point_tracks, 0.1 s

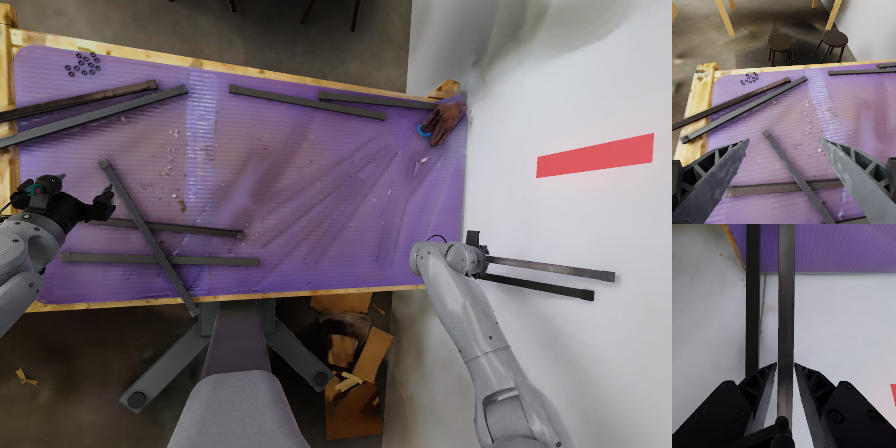R 390 91 853, 72 4 69, 6 -100 0, 20. L -487 -79 647, -11 -60 79, 96 15 25, 83. Camera 967, 28 2 -96
0: (465.7, 260.7, 0.771)
1: (486.2, 267.0, 0.853)
2: (487.2, 251.5, 0.853)
10: (53.2, 220.4, 0.552)
11: (117.1, 188.7, 0.660)
12: (57.2, 179.1, 0.634)

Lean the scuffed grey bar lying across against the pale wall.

0: (465.5, 260.7, 0.771)
1: (486.4, 263.1, 0.853)
2: (486.8, 255.4, 0.853)
10: (94.4, 237.7, 0.627)
11: (138.8, 202.3, 0.732)
12: (86.6, 206.7, 0.711)
